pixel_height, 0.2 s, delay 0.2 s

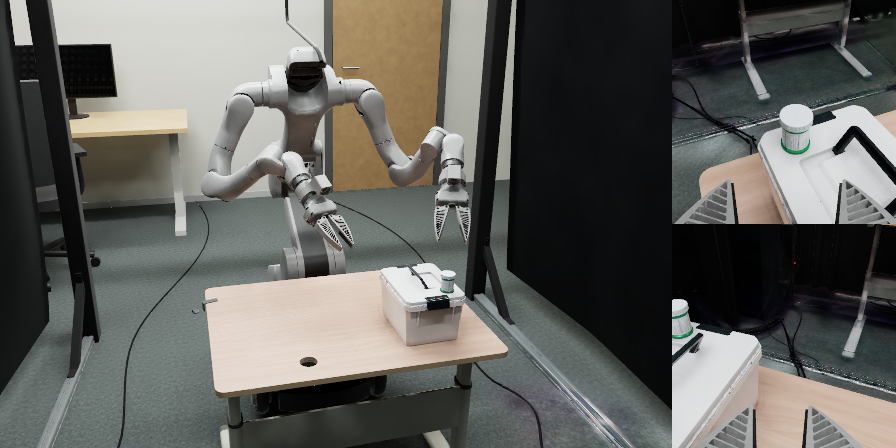R 24 661 1640, 51 50 -70, -81 0 -58, 32. L 340 652 1671, -11 61 -79, -99 0 14, 69. Camera 904, 0 34 94, 100 0 0

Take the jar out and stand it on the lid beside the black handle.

R344244243500500500501 L451237254500501500502
